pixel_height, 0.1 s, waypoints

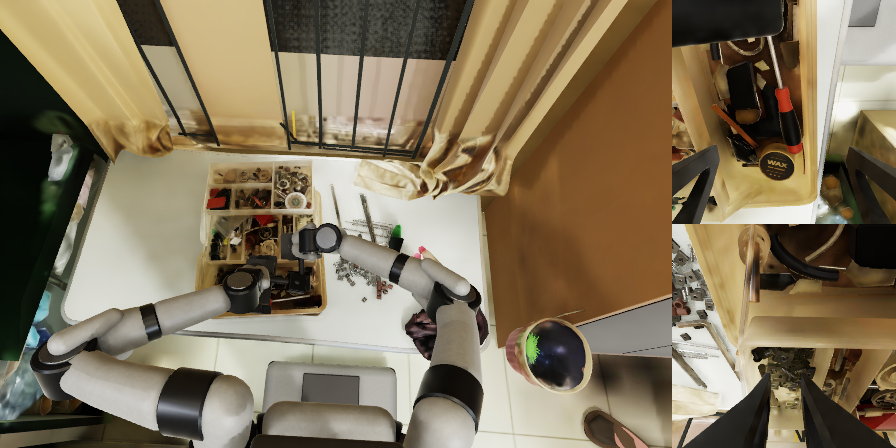R -72 1065 380, -1 97 26, -100 0 -3, 21. L -164 1016 255, 0 100 1, -6 1 -100, 89. Camera 1220, 1 92 39, 100 -1 0

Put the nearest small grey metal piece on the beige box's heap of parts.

R333261175490471496501 L264291204
